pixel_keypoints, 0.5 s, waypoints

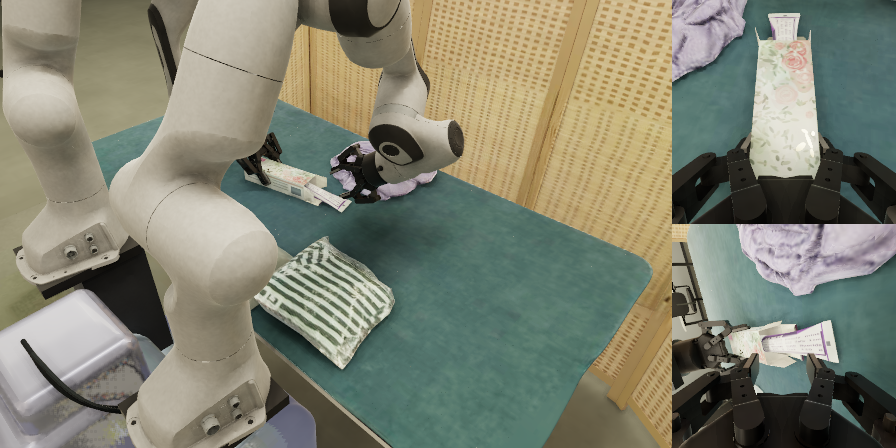R 12 -97 1165, -64 18 74, 38 92 10, 50. L -162 -128 1278, 50 82 28, -51 54 -68, 54. Camera 721, 0 -78 -62

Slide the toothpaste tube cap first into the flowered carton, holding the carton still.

R548428517502426502515464515 L412365500434430511441421490
